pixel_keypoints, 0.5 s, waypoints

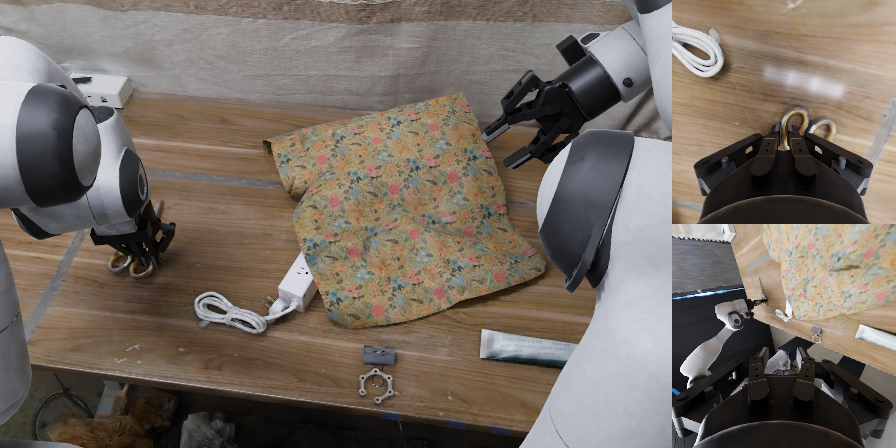R 237 -110 897, -77 54 34, 64 66 40, 45. L -343 63 1183, 5 68 73, -100 9 -1, 9. Camera 953, 0 -66 -75

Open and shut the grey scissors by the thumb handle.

R744305500654357499681409501 L298483505312549506322548506
